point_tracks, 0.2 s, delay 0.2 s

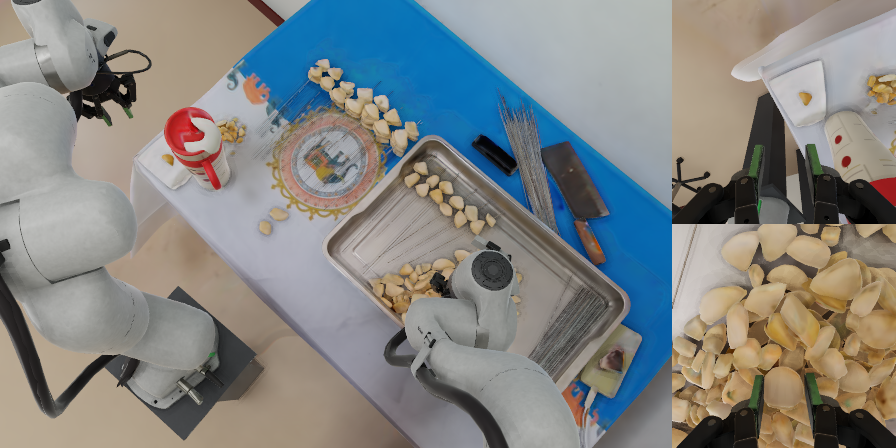R 257 167 1312, 0 26 96, 85 51 -14, 39. L -460 -230 1271, 7 41 91, 92 -38 10, 41. Camera 1363, 0 -26 -97
0: (465.2, 292.0, 1.196)
1: (442.1, 293.3, 1.316)
2: (466.0, 307.7, 1.308)
10: (93.3, 79.2, 1.162)
11: (131.7, 110.1, 1.274)
12: (104.2, 120.4, 1.268)

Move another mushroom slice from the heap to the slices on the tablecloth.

0: (464.5, 290.6, 1.198)
1: (442.2, 292.4, 1.318)
2: (463.7, 305.4, 1.311)
10: (93.3, 79.2, 1.162)
11: (131.8, 110.1, 1.274)
12: (104.2, 120.4, 1.268)
